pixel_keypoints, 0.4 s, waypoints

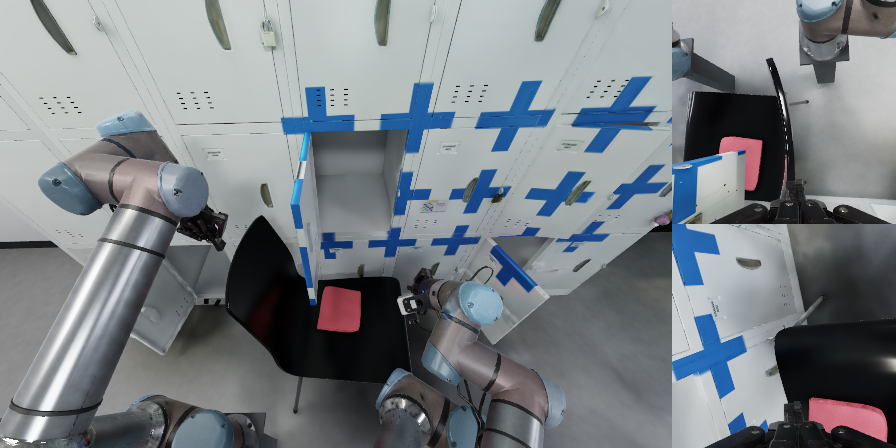R 228 195 803, -16 14 98, -20 96 -17, 0. L -286 50 658, 27 72 64, -96 16 22, 0. Camera 982, -2 -68 -73

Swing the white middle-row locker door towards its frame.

R638582416613570431611585429 L355475500382531499387530501
